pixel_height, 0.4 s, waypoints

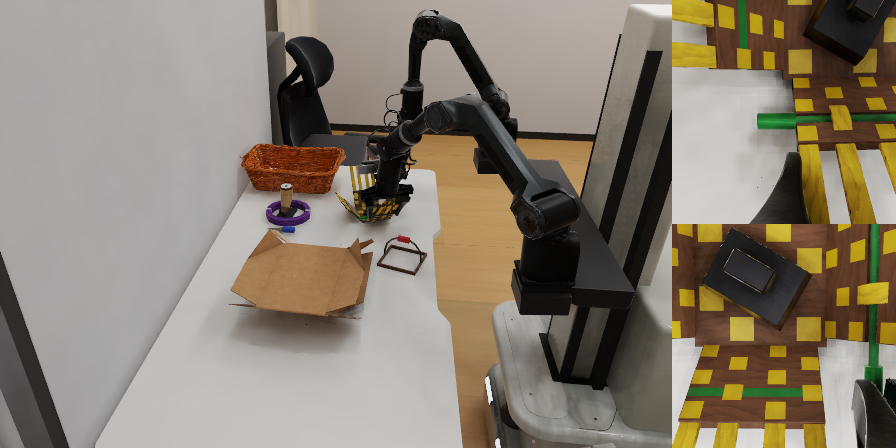R 150 714 1476, -28 96 -10, -28 2 96, 8. L 126 705 1314, -7 97 25, 96 0 27, 71. Camera 758, 0 49 87, 100 0 0

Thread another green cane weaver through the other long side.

R382188048500500502492 L381212053500500500460
